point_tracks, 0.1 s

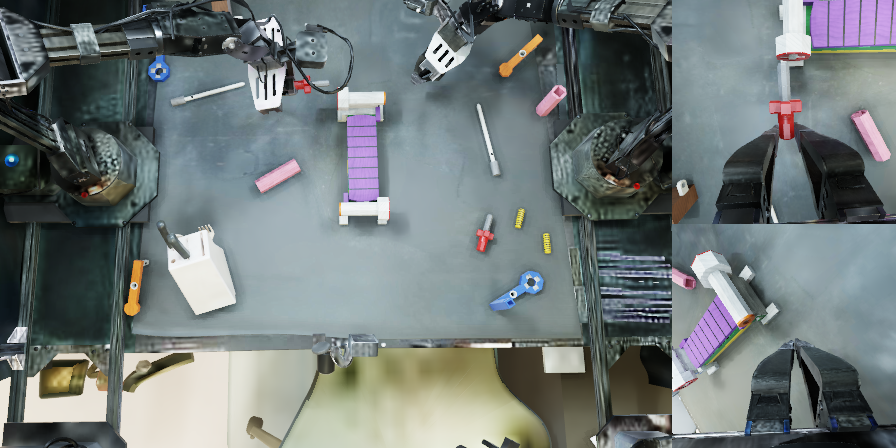R 148 -269 1034, -52 30 80, 53 -62 58, 0. L -79 -246 998, 37 13 92, 4 99 -15, 12. Camera 1039, -1 -18 -98
0: (461.7, 41.6, 0.938)
1: (413.8, 80.6, 1.028)
2: (418.6, 75.5, 1.039)
10: (257.6, 58.9, 0.888)
11: (291.8, 94.4, 0.996)
12: (291.3, 77.1, 1.000)

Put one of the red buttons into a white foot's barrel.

0: (457.5, 52.6, 0.943)
1: (408.8, 92.4, 1.029)
2: (412.8, 87.0, 1.041)
10: (261.5, 67.9, 0.916)
11: (292.1, 100.4, 1.025)
12: (292.0, 90.1, 1.029)
